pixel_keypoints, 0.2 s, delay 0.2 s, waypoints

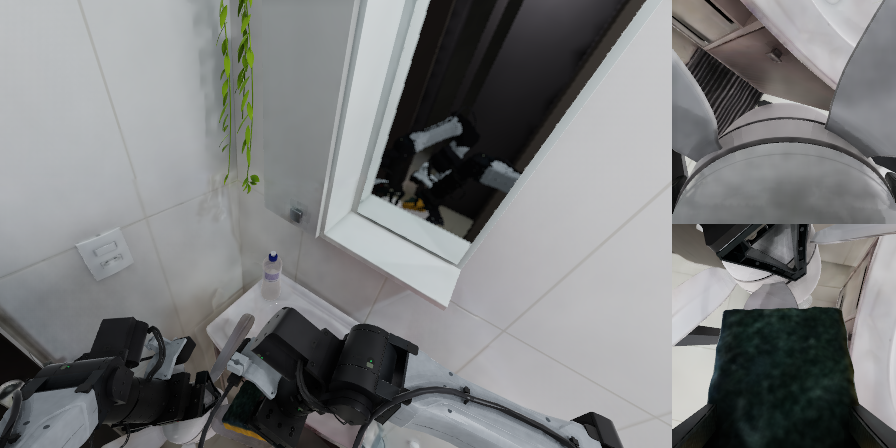R -113 290 413, -61 59 53, 30 -45 84, 57. L -269 335 489, 28 57 77, 95 -29 -13, 93. Camera 763, 19 -77 -61

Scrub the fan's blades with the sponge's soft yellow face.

R450749552399805557421747522 L302760501380758502337772498
